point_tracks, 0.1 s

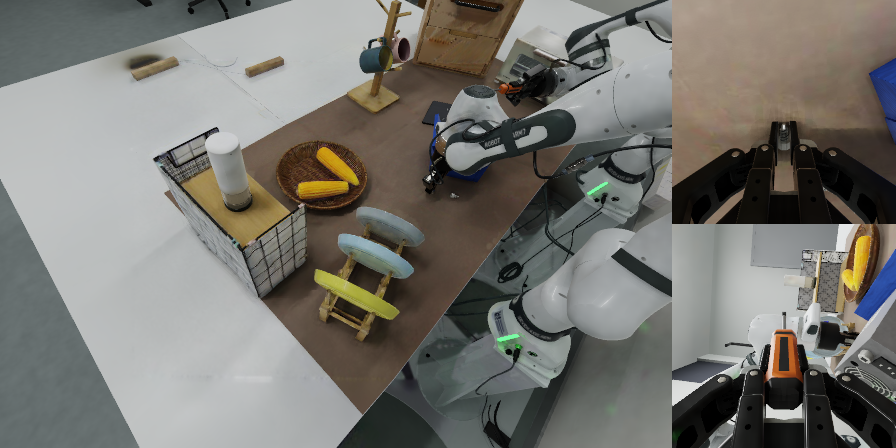R 532 -412 925, -88 27 -40, -21 54 82, 25. L 305 -114 979, -7 56 83, 73 -54 42, 13. Camera 743, 8 -55 -83
0: (535.0, 85.1, 0.973)
1: (515.9, 81.8, 0.907)
2: (506.0, 95.1, 0.944)
10: (444.1, 161.4, 0.880)
11: (433.6, 186.0, 0.986)
12: (427.4, 191.0, 0.972)

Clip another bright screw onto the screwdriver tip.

0: (535.1, 84.4, 0.973)
1: (513.8, 86.5, 0.917)
2: (507.7, 89.8, 0.935)
10: (444.9, 164.1, 0.883)
11: (432.8, 188.8, 0.987)
12: (429.1, 191.9, 0.979)
